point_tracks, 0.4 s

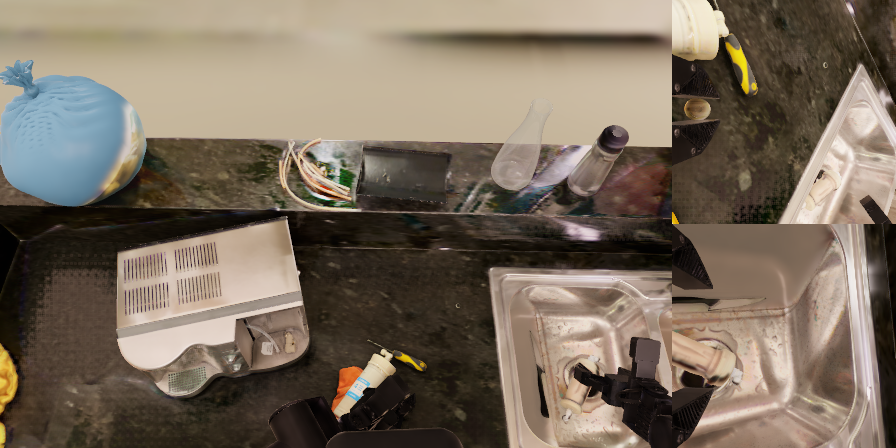R 608 338 1256, 5 -6 100, 99 11 -5, 86. L 153 375 1191, 57 -4 82, 61 69 -39, 20. Camera 1298, -2 -49 -87
0: (622.0, 388.3, 1.136)
1: (574.5, 366.6, 1.259)
2: (620.8, 372.3, 1.254)
10: (378.0, 412.1, 1.092)
11: (411.2, 401.7, 1.183)
12: (399.4, 387.1, 1.199)

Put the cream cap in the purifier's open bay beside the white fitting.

0: (611.0, 386.4, 1.106)
1: (558.3, 368.6, 1.222)
2: (603.9, 365.4, 1.228)
10: (357.0, 420.5, 1.071)
11: (386.7, 397.5, 1.170)
12: (379.6, 391.2, 1.176)
